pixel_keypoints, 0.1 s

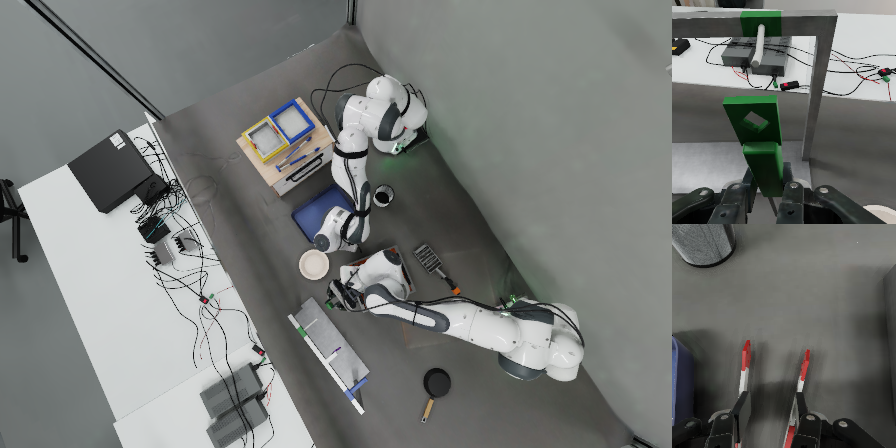R 82 53 1455, 40 -3 92, 47 87 -17, 39. L -23 309 1207, -60 58 56, -63 -76 12, 20. Camera 1479, 0 -17 -99

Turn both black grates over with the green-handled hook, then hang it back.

R509518513514507513521526511 L514599496494618493497624495
